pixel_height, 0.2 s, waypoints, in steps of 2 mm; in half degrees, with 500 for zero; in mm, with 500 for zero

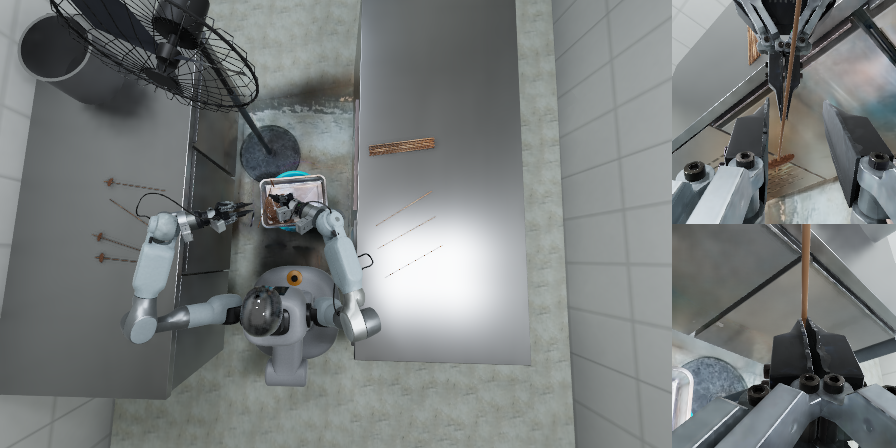R -265 1168 247, -82 39 43, 2 -72 69, 2. L -329 1117 190, 91 30 29, -1 72 -70, 27. Camera 2109, 0 99 11, 100 0 0

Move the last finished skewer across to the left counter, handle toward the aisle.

R269195469499500500498 L251206498500500501501
